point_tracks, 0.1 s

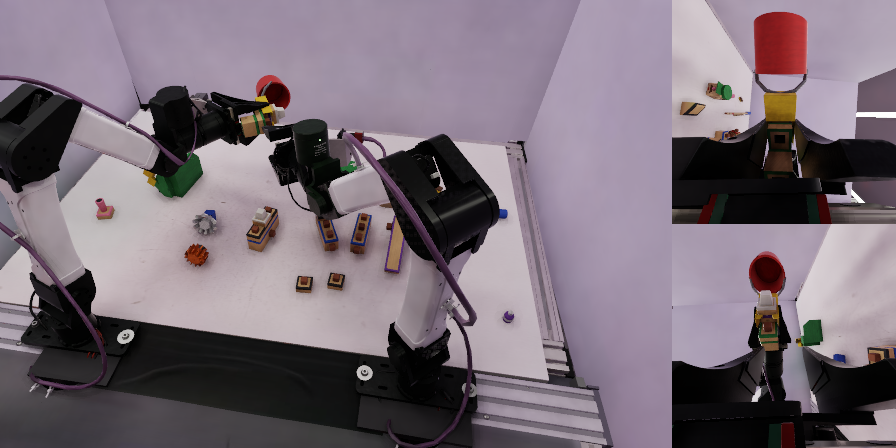R -126 -164 879, -34 -55 76, 10 78 61, 61. L -156 -237 932, 70 -49 52, -4 -75 -66, 39. Camera 727, 0 -70 -71
0: (288.9, 170.0, 0.788)
1: (269.7, 124.3, 0.854)
2: (277.3, 160.5, 0.904)
10: (215.8, 135.1, 0.870)
11: (260.9, 100.7, 0.913)
12: (265.1, 125.9, 0.951)

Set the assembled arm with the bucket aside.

0: (285.8, 163.3, 0.780)
1: (267.9, 115.1, 0.843)
2: (274.4, 151.8, 0.895)
10: (215.8, 134.8, 0.869)
11: (261.5, 102.9, 0.915)
12: (264.9, 122.9, 0.946)
